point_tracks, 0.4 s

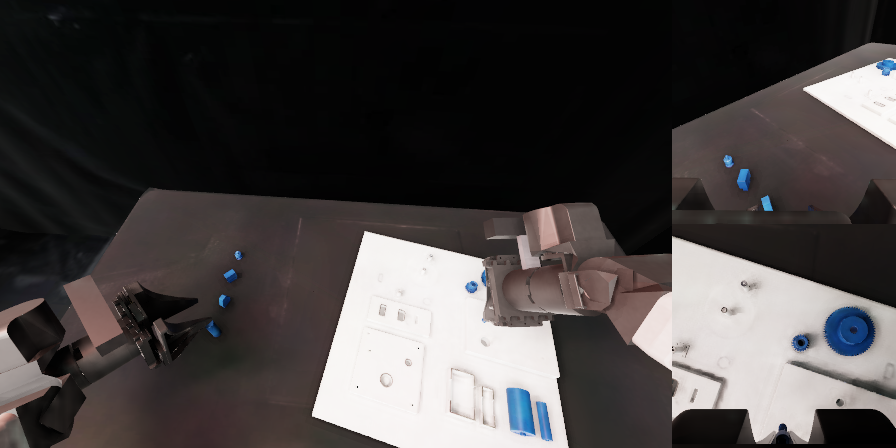R 261 157 483, -4 24 97, 100 -2 4, 9. L -230 149 478, 66 -38 64, 70 62 -36, 41. Camera 550, 2 -63 -78
0: (544.1, 324.9, 0.366)
1: (482.7, 317.7, 0.482)
2: (499.8, 317.1, 0.483)
10: (113.9, 363.0, 0.401)
11: (207.5, 326.9, 0.467)
12: (188.3, 300.3, 0.489)

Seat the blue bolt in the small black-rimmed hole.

0: (506.6, 352.5, 0.340)
1: (451.2, 338.7, 0.455)
2: (463.2, 337.2, 0.457)
10: (113.0, 361.6, 0.374)
11: (210.3, 329.0, 0.460)
12: (187.0, 303.8, 0.482)
